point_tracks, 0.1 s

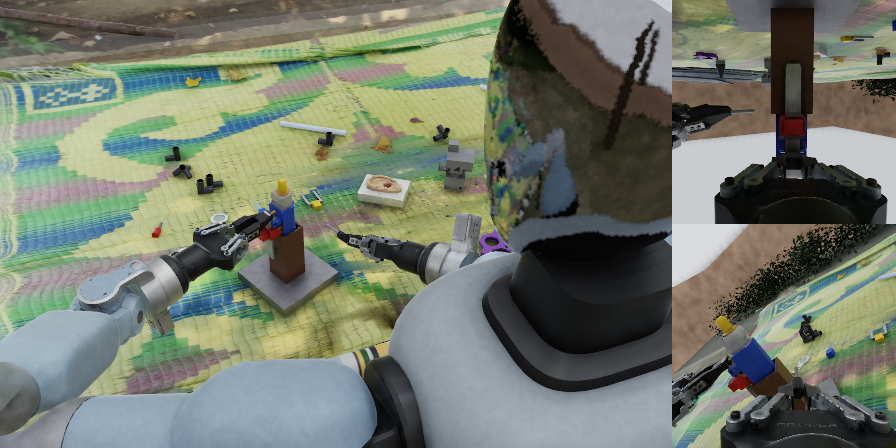R 15 22 1098, -75 -22 62, 62 9 78, 12. L -124 -8 1073, 70 -48 53, -71 -47 52, 16. Camera 883, 0 -75 -66
0: (401.3, 253.8, 1.024)
1: (338.9, 236.2, 1.085)
2: (350.3, 237.6, 1.111)
10: (205.3, 254.7, 1.009)
11: (256.0, 214.2, 1.082)
12: (269.8, 224.1, 1.063)

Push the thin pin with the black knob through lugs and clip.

0: (391.8, 258.3, 1.007)
1: (329.9, 240.0, 1.069)
2: (336.7, 241.3, 1.086)
10: (205.3, 254.7, 1.009)
11: (259.0, 216.4, 1.078)
12: (266.7, 221.9, 1.067)
